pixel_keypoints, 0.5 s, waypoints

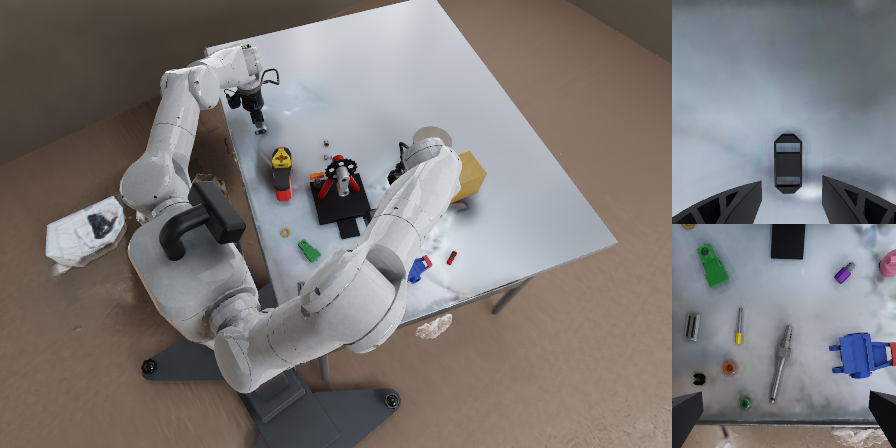R 128 7 998, -17 37 91, 95 -20 25, 89. L -276 -358 1542, 0 50 87, -32 -82 47, 41. Camera 1199, 0 -51 -86

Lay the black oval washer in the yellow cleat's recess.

R573473500534512500577498500 L419324523423353520426367523
